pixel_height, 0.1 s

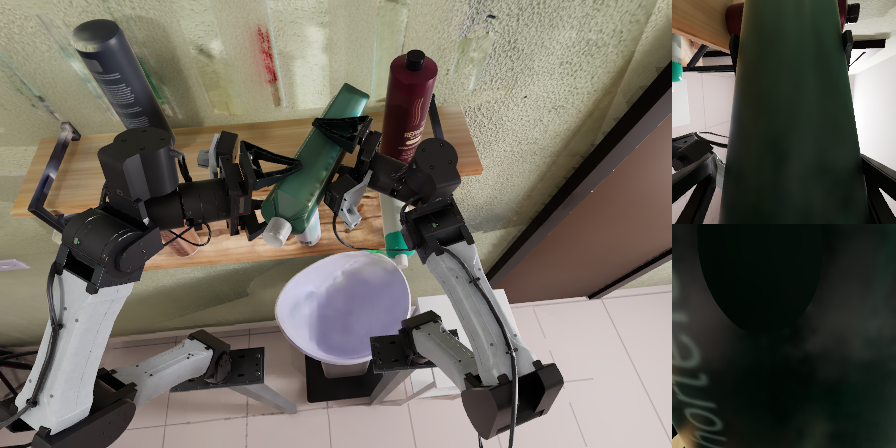R -36 436 399, -91 -14 38, 17 -98 4, 89. L -79 424 310, 89 26 36, 26 -96 6, 97. Camera 884, -2 86 51, 100 2 0

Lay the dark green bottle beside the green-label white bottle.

R318148448500500500460 L297189455499497501501
